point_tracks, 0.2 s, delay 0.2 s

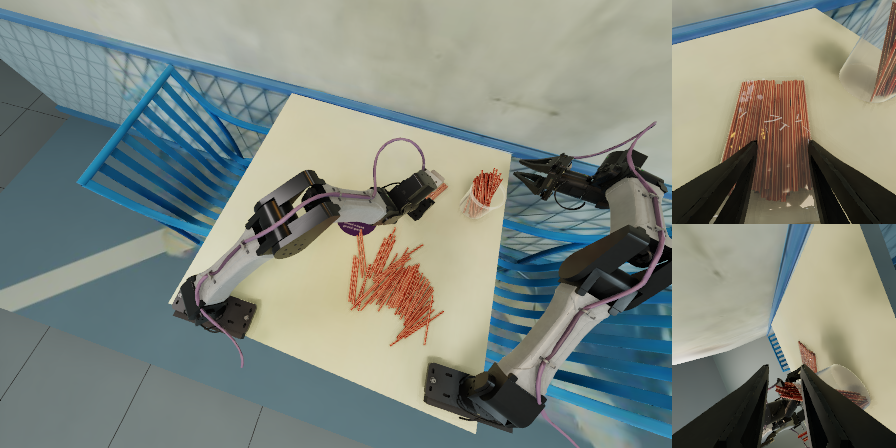R 507 -151 698, -68 -46 58, 7 74 67, 32. L 252 -83 766, 60 -22 77, 65 70 -30, 50. Camera 699, 0 -38 -93
0: (575.5, 184.7, 0.629)
1: (526.0, 159.8, 0.681)
2: (518.0, 176.7, 0.715)
10: (404.7, 202.5, 0.674)
11: (429.2, 204.1, 0.756)
12: (411.7, 188.4, 0.777)

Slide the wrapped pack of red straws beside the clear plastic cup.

0: (575.5, 184.6, 0.629)
1: (526.0, 159.8, 0.681)
2: (518.1, 176.7, 0.715)
10: (408.7, 202.7, 0.687)
11: (431.1, 205.5, 0.772)
12: (414.2, 190.1, 0.793)
